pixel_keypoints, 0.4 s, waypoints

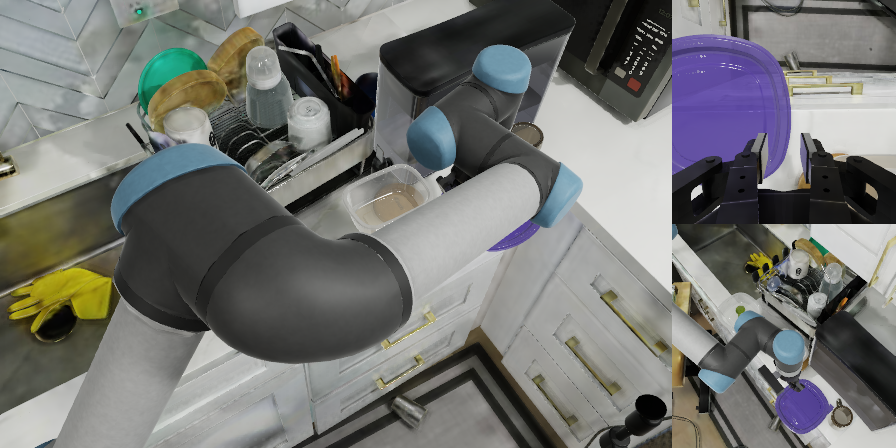R 226 -48 1010, 0 56 83, -87 41 -28, 26. Camera 1144, 0 -56 -83

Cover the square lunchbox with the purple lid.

R631430563630483557608499557
